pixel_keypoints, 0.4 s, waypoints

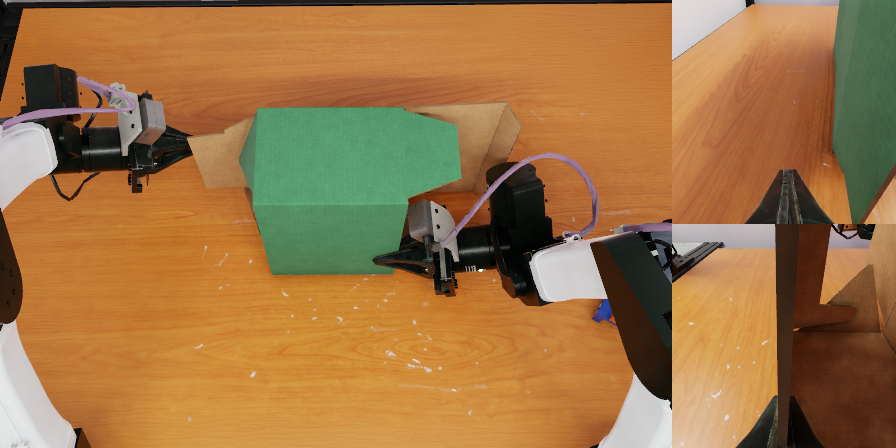R 60 43 839, -97 11 23, 0 -91 42, 3. L -186 -105 870, 93 -9 35, 22 90 -36, 0. Camera 850, -2 -40 -92

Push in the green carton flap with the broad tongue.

R638535497544558502545538500 L280399501375403505372384506
